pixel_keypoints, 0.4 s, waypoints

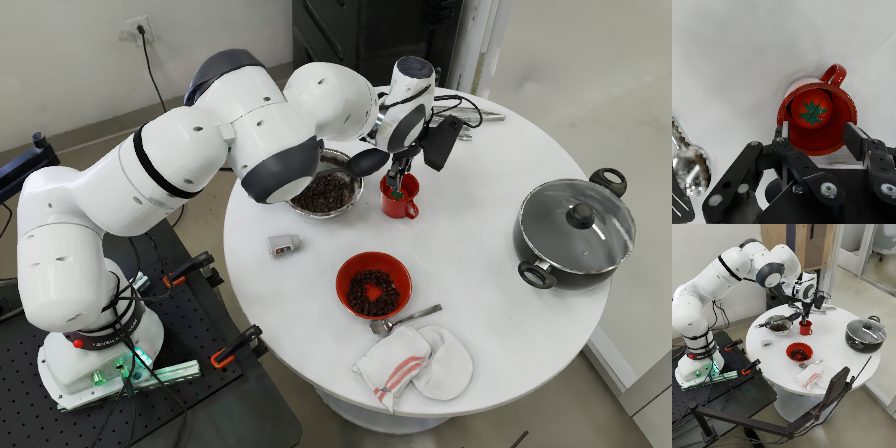R 147 -105 1467, 1 54 84, -43 76 -48, 58. Camera 1272, 0 -55 -83

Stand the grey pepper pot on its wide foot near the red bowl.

R549372448549400456539445452
